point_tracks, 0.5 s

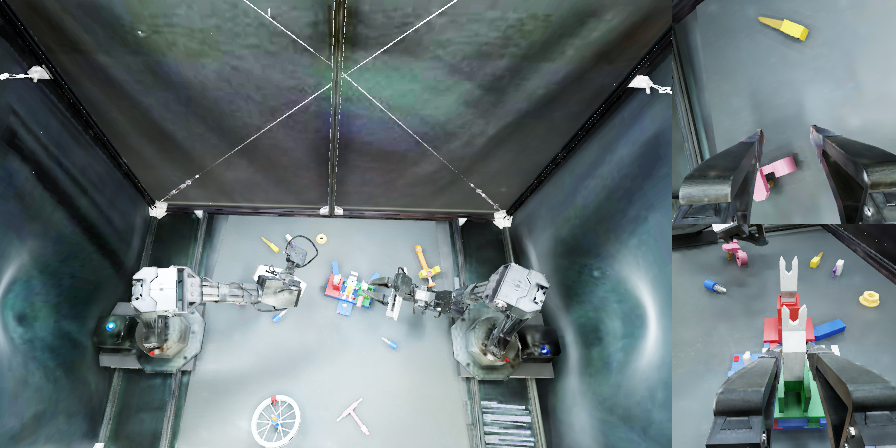R 91 190 1209, -93 -14 34, 28 -86 42, 16. L -199 151 1226, -38 -16 91, 81 41 41, 37. Camera 1269, 3 -43 -90
0: (406.3, 296.1, 1.169)
1: (364.9, 293.5, 1.202)
2: (368.0, 282.2, 1.217)
10: (280.3, 286.3, 1.117)
11: (278.3, 277.6, 1.238)
12: (261.7, 270.8, 1.214)

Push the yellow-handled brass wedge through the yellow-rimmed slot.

0: (406.4, 296.1, 1.169)
1: (365.6, 291.0, 1.205)
2: (367.3, 284.8, 1.213)
10: (289.1, 278.6, 1.154)
11: (283.1, 265.7, 1.271)
12: (265.5, 266.0, 1.243)
